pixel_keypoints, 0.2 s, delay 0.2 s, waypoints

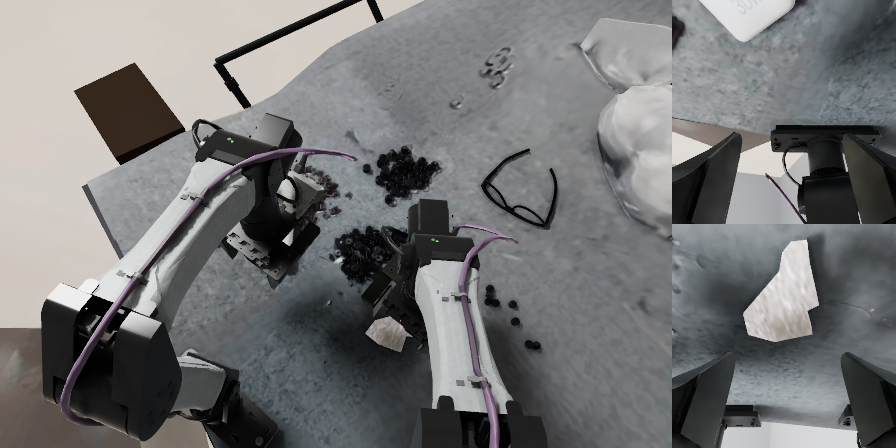R 102 166 755, 2 41 91, 77 57 -27, 87. L -125 63 726, 1 44 90, 80 54 -27, 82. Camera 814, 0 -43 -90

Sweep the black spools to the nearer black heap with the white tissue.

R567633530532630524584693524 L388509480431588482378532483
